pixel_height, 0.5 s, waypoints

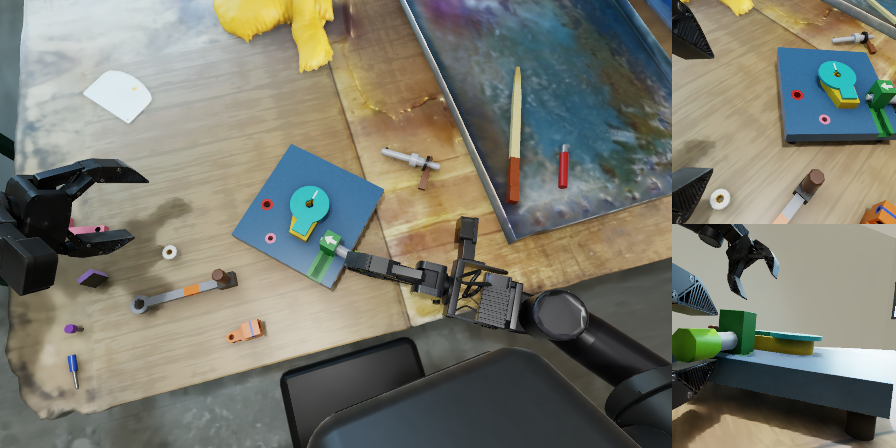R 29 641 143, -96 5 26, 8 99 8, 40. L -305 537 208, 50 79 37, -39 58 -72, 93. Camera 709, 0 95 32, 100 0 0

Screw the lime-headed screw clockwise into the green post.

R353260067532501482460 L141207172500500500499
